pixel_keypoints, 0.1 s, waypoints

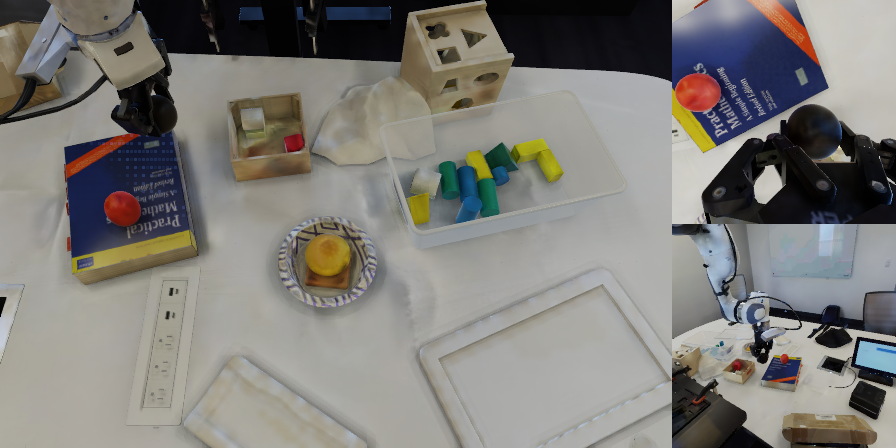R -272 -167 773, 0 38 93, 20 -91 37, 56. Camera 749, -1 -46 -89

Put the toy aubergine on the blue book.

R248307513283392522290362502
